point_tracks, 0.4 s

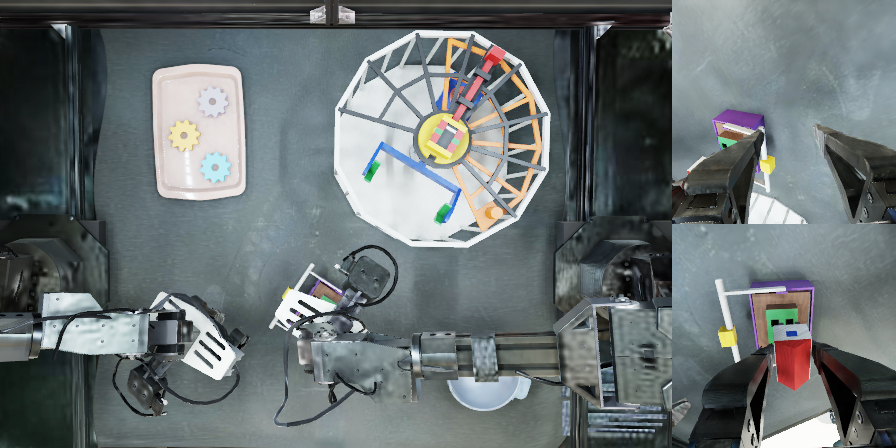R -11 146 797, 0 -3 100, 84 55 1, 30. L -162 162 808, 30 19 94, -78 -52 35, 44. Camera 897, 1 3 -100
0: (327.0, 339.8, 0.677)
1: (314.8, 311.4, 0.796)
2: (342.1, 329.1, 0.797)
10: (187.1, 329.1, 0.696)
11: (216.6, 317.2, 0.820)
12: (246.0, 341.6, 0.797)

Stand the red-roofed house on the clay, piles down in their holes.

0: (323.6, 342.6, 0.678)
1: (313.4, 315.4, 0.798)
2: (335.3, 329.2, 0.799)
10: (187.0, 329.2, 0.696)
11: (216.6, 317.4, 0.819)
12: (245.9, 341.7, 0.797)
